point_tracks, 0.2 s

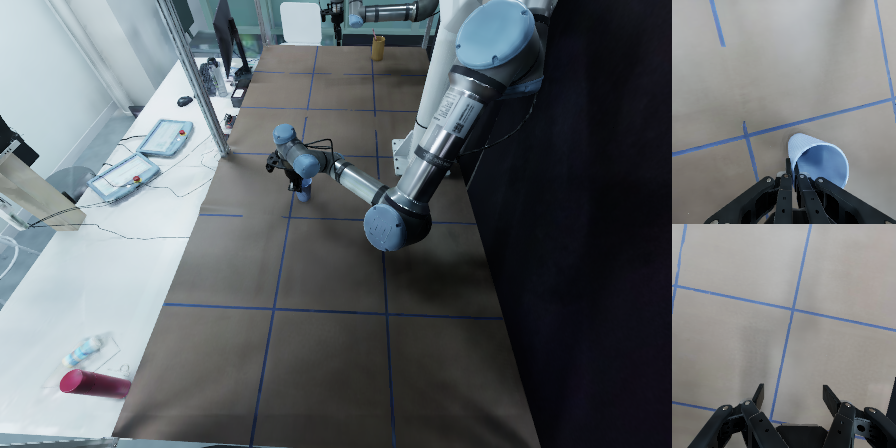R 11 -1123 1783, 2 55 84, -15 -83 54, 88. L -156 -148 1219, 4 48 87, 27 -85 46, 5. Camera 1013, -1 -57 -82
0: (337.4, 20.6, 1.682)
1: (339.0, 46.9, 1.754)
2: (336.4, 38.5, 1.812)
10: (294.5, 170.8, 1.114)
11: (300.2, 186.7, 1.225)
12: (298.2, 191.4, 1.213)

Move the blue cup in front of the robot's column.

10: (291.7, 163.1, 1.092)
11: (297.6, 180.6, 1.201)
12: (296.0, 184.3, 1.192)
